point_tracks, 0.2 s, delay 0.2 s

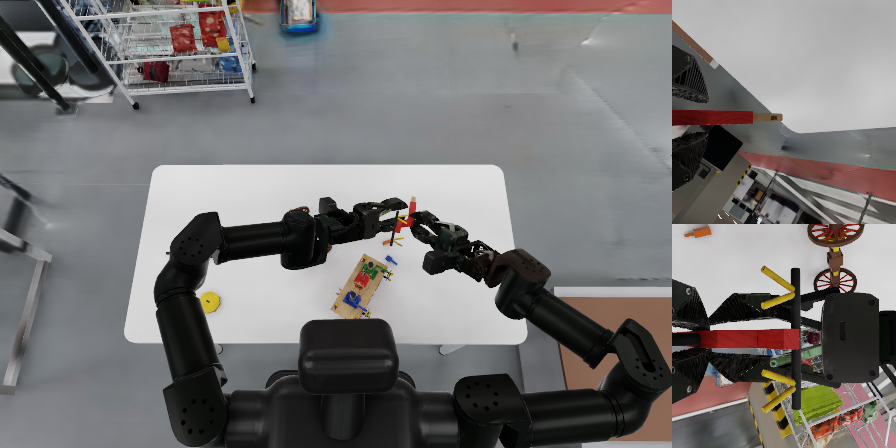R 206 -13 1196, -55 -44 71, 11 -88 -46, 14. L 188 -33 1230, 81 -18 55, 11 -88 -45, 27. Camera 1346, -1 -37 -93
0: (445.1, 239.8, 1.110)
1: (411.5, 224.6, 1.203)
2: (413.9, 213.4, 1.188)
10: (370.8, 219.5, 1.164)
11: (405.9, 204.2, 1.220)
12: (402.7, 219.5, 1.241)

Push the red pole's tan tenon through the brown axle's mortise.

0: (445.1, 239.8, 1.110)
1: (412.0, 222.3, 1.200)
2: (413.4, 215.7, 1.191)
10: (375.0, 219.0, 1.171)
11: (409.9, 203.9, 1.226)
12: (406.7, 219.4, 1.247)
